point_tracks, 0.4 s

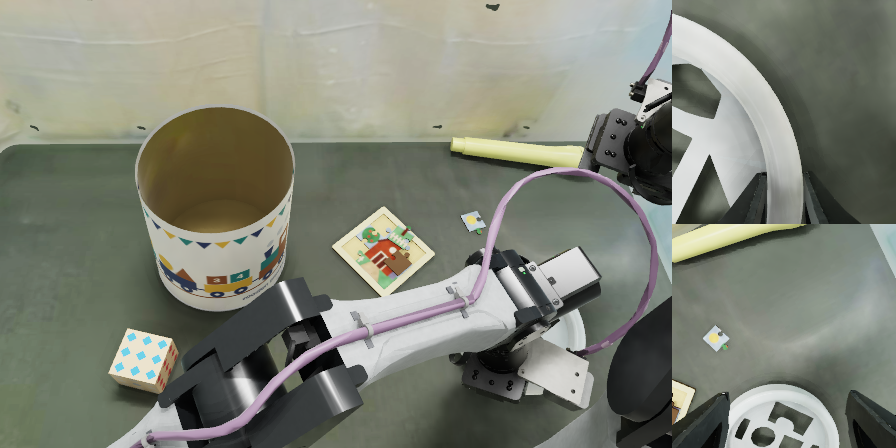R 332 -58 656, 4 21 98, 92 38 -12, 59. L 211 195 689, 26 59 76, -41 78 -47, 18. Camera 713, 10 -51 -86
0: (668.1, 139.2, 0.539)
1: (580.7, 163.8, 0.661)
2: (645.9, 188.1, 0.651)
10: (500.5, 337.3, 0.598)
11: (500.0, 392.9, 0.680)
12: (507.9, 365.5, 0.698)

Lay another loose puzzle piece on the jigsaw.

0: (668.1, 139.3, 0.539)
1: (580.6, 163.9, 0.661)
2: (645.9, 188.2, 0.651)
10: (499.6, 348.0, 0.614)
11: (501.4, 404.5, 0.692)
12: (508.9, 381.6, 0.708)
